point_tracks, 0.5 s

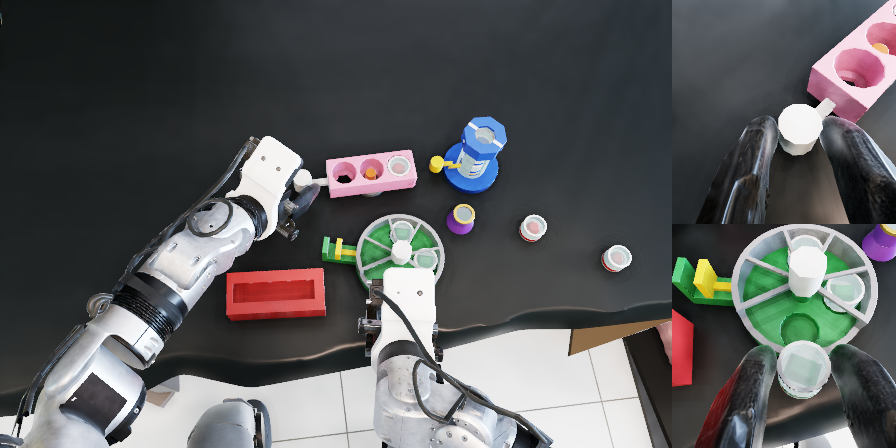R 69 87 685, 4 -42 91, 100 7 -1, 27. L -44 -51 755, 48 -40 78, 80 56 -21, 22. Camera 723, 0 -35 -94
0: (404.0, 370.4, 0.576)
1: (376.3, 300.9, 0.685)
2: (418.8, 303.8, 0.684)
10: (241.4, 220.6, 0.662)
11: (313.9, 191.6, 0.751)
12: (287.0, 173.0, 0.760)

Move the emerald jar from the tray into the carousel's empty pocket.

0: (407.5, 340.2, 0.591)
1: (391.5, 276.7, 0.700)
2: (409.1, 277.9, 0.699)
10: (241.5, 220.6, 0.662)
11: (307.0, 186.6, 0.753)
12: (294.2, 177.7, 0.757)
